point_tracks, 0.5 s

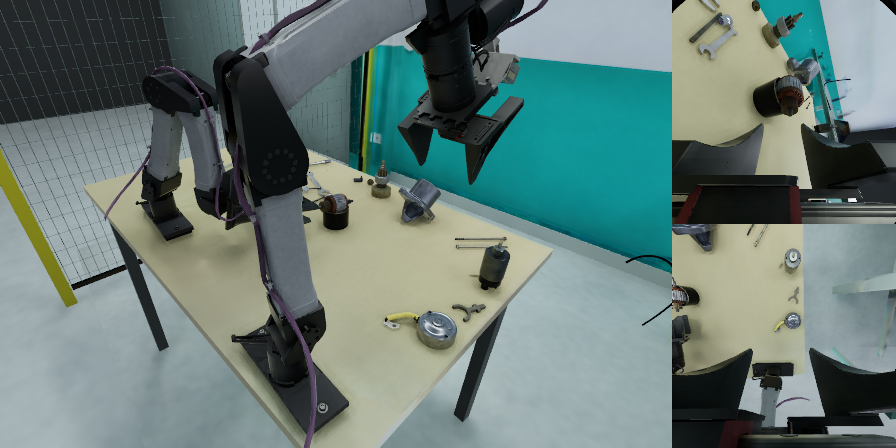R 168 -91 542, 38 59 72, 64 40 -66, 87. L -69 -31 929, 82 -18 55, 39 -53 -75, 57. Camera 529, 0 -85 -53
0: (433.2, 96.1, 0.456)
1: (419.9, 153.8, 0.578)
2: (479.9, 174.5, 0.507)
10: (265.8, 220.3, 0.863)
11: (314.1, 203.2, 0.900)
12: (304.2, 220.1, 0.958)

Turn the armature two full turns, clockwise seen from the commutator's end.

0: (432.9, 96.1, 0.456)
1: (419.8, 153.8, 0.578)
2: (479.8, 174.4, 0.507)
10: (266.2, 217.0, 0.860)
11: (310.0, 194.7, 0.911)
12: (309.2, 222.7, 0.941)
